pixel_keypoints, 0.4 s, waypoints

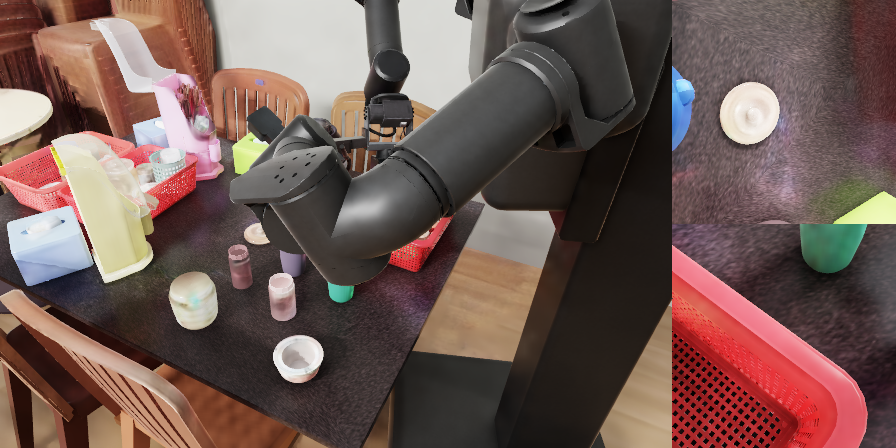R 108 -27 1059, 0 96 28, -15 -28 95, 77. L -102 -49 964, -31 35 89, 66 -59 46, 60. Camera 700, 0 -82 -57

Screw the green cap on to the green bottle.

R571424491575516511562485509 L462418516461455508439484508
